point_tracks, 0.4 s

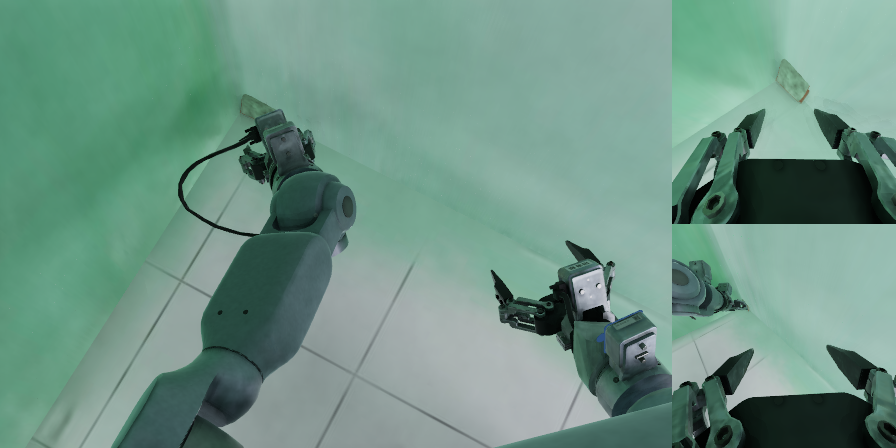R 239 40 996, -29 -56 78, 93 -35 9, 101. L -103 -131 1249, -26 -38 89, 92 -38 10, 68. Camera 1201, 0 -29 -96
0: (579.6, 320.0, 0.902)
1: (484.0, 274.0, 0.990)
2: (573.3, 239.5, 1.001)
10: (285.5, 164.6, 1.142)
11: (296.3, 129.6, 1.253)
12: (243.5, 150.3, 1.244)

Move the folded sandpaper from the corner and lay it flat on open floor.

10: (281.4, 157.6, 1.167)
11: (291.2, 124.6, 1.278)
12: (240.6, 144.6, 1.268)
